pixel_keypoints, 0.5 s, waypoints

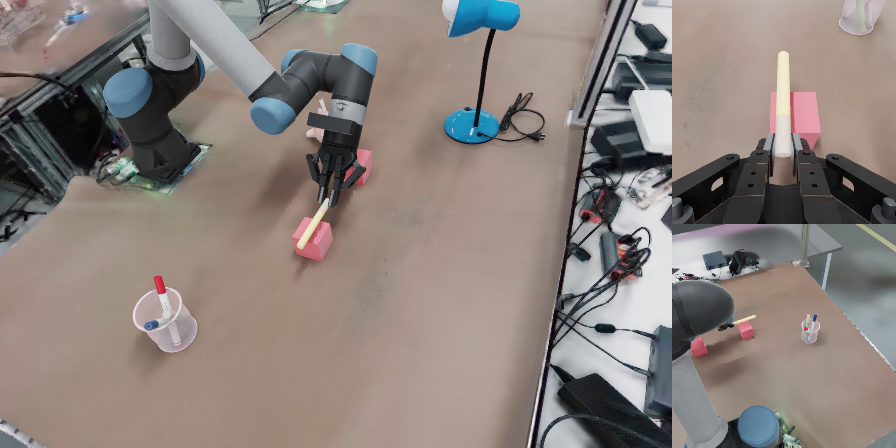R -16 -57 923, -22 96 15, -90 -26 34, 14. Camera 762, -11 -65 -76

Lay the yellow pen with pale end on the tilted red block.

R506386513498470516490467510
